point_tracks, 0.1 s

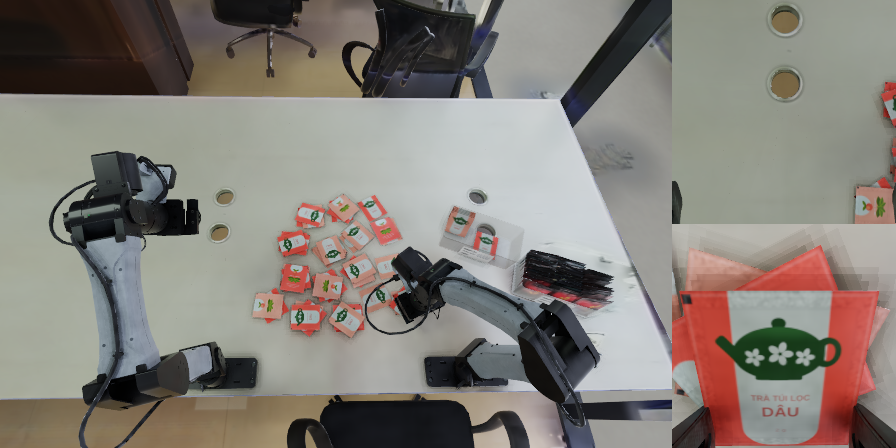R 207 224 957, -2 46 89, 91 -36 21, 63. L -338 -14 747, -4 -2 100, 100 -2 4, 98. Camera 969, 2 -46 -89
0: (424.9, 295.6, 0.851)
1: (400.5, 315.2, 0.948)
2: (427.5, 302.3, 0.966)
10: (143.9, 217.5, 0.628)
11: (201.5, 217.0, 0.750)
12: (143.4, 217.9, 0.745)

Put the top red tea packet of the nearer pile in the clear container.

0: (425.2, 293.8, 0.844)
1: (401.3, 313.0, 0.942)
2: (426.6, 301.0, 0.958)
10: (143.9, 217.5, 0.627)
11: (201.5, 216.9, 0.750)
12: (143.4, 217.8, 0.745)
